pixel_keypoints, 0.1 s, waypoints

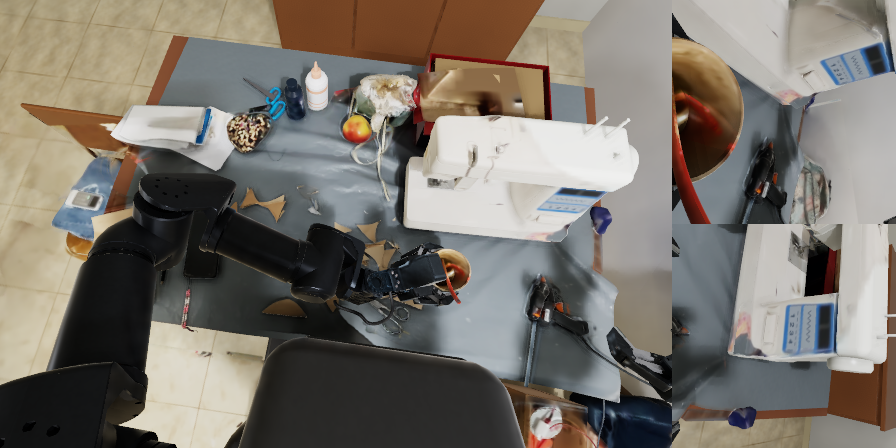R 509 164 561, -8 -63 77, 100 -8 4, 107. L 233 99 696, 88 -8 47, 23 94 -27, 86. Camera 796, 0 -28 -96

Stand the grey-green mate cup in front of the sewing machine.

R860752501763649500834639501 L579591494631616494618548490
